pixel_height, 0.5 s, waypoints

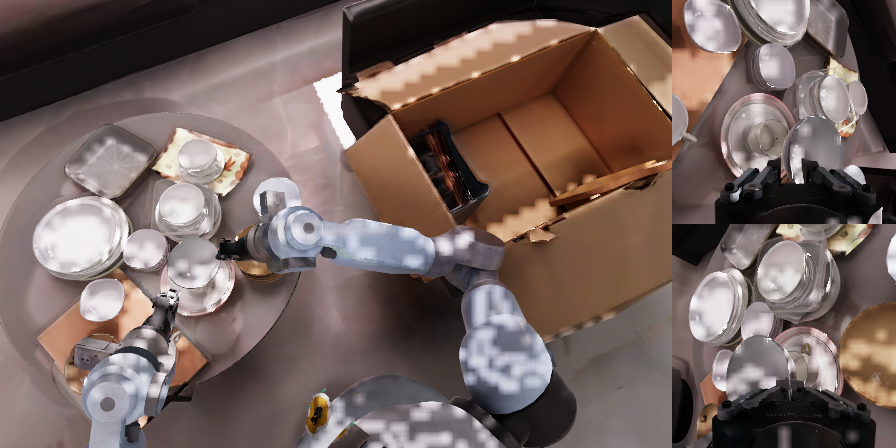R -252 931 322, -64 76 12, 77 62 18, 1. L -318 900 231, -6 75 65, 22 -63 75, 23. Camera 1134, 0 92 39, 100 0 0

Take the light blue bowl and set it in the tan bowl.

R219257203500500500499 L184285206497500496501
